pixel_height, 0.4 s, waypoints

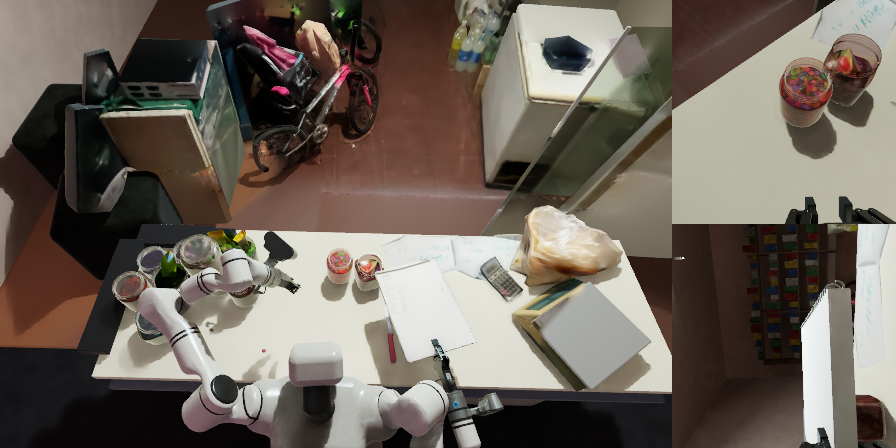R 300 1141 347, -22 -2 98, -1 100 2, 16. L -119 1080 511, 29 90 31, 73 0 -69, 25. Camera 1302, 1 83 56, 100 -1 0

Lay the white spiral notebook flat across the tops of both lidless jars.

R400304159501461499484 L293283221500500500501
